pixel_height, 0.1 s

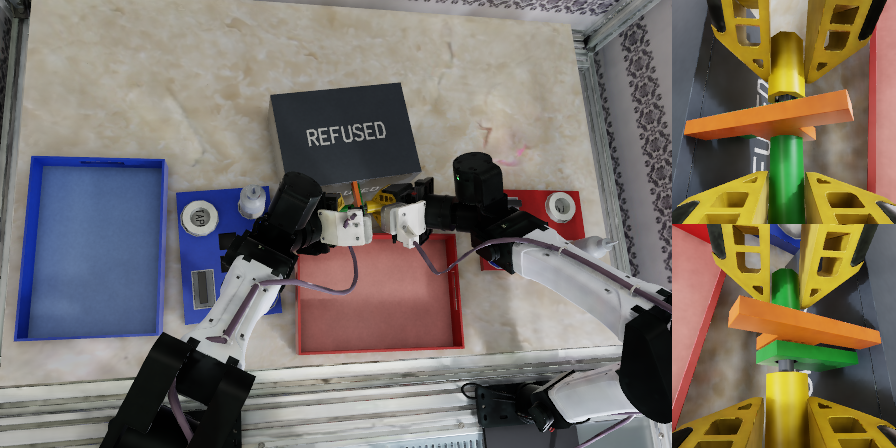R 225 789 212, -77 61 21, -16 -50 85, 19. L 153 790 199, 66 62 42, 17 41 -89, 15. Camera 860, 18 96 22, 98 -19 0

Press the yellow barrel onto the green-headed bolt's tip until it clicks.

R376206071500500500481 L338212070500500500485
